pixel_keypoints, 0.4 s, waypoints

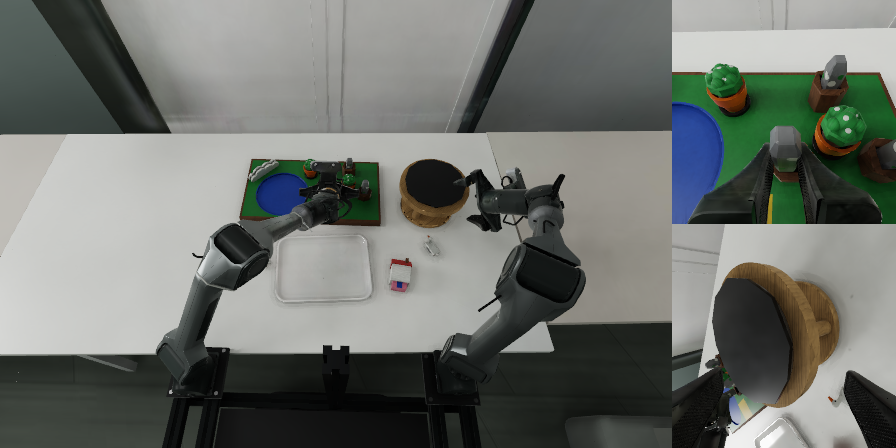R 341 -62 919, -38 -9 92, 42 87 26, 99. L -16 -111 1029, 3 -33 94, 100 2 -2, 19. Camera 907, 0 -52 -86

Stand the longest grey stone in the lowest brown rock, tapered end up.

R667466499621432498637496500 L495463509501447508492447507
